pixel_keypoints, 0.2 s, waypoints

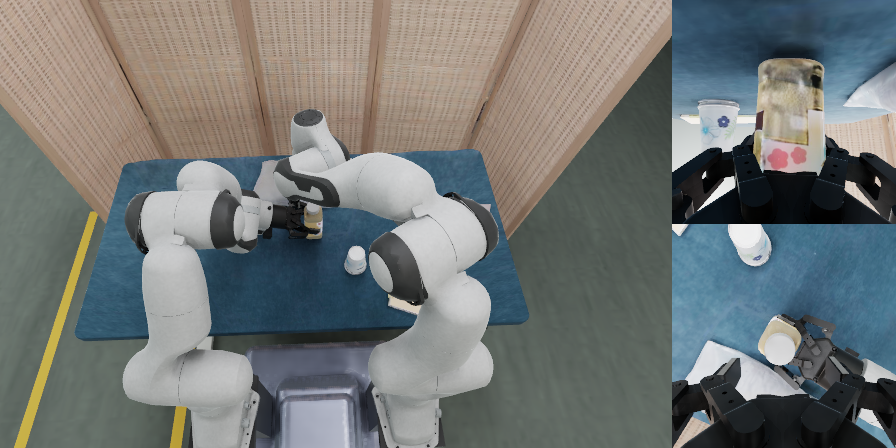R -74 -78 1206, -3 51 86, -84 46 -30, 85. L -70 -6 1340, 91 13 39, -6 -89 45, 55. Camera 1225, 1 -52 -86

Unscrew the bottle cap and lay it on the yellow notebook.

R474422501492447501459472500 L445492500479487498480510501
